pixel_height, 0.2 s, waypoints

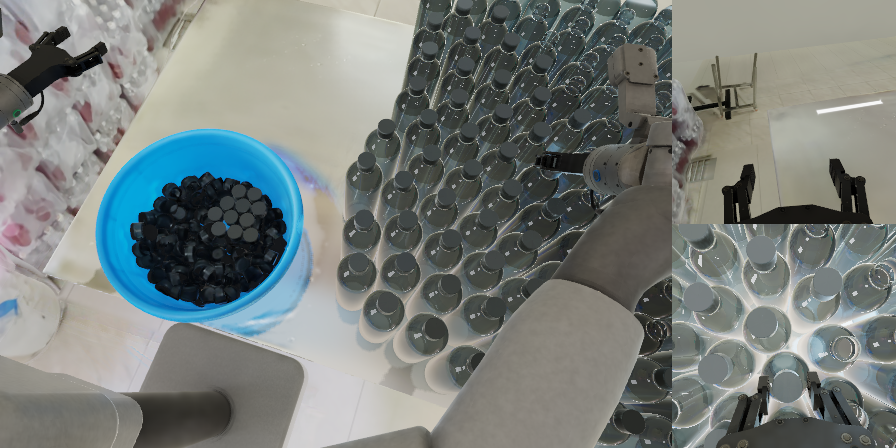R 323 568 314, 7 86 50, 99 0 -14, 36. L -442 568 556, 42 21 88, 90 0 -43, 72. Camera 799, -1 93 36, 100 1 0

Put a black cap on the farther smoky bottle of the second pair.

R562158245504500499501
